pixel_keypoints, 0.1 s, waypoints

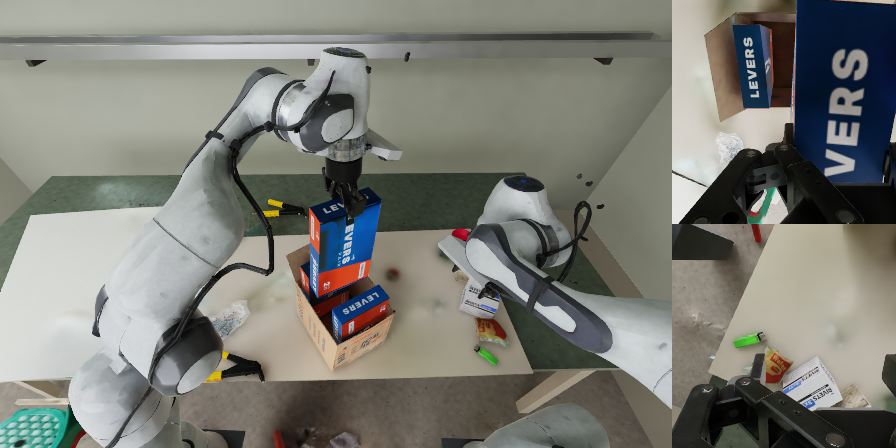R 350 159 834, 0 70 71, -48 -63 61, 88. L 16 -25 728, 0 70 71, 52 61 -60, 55. Camera 1083, -1 -70 -71

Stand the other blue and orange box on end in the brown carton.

R644547500646612500616567500 L509426522512494536504480504
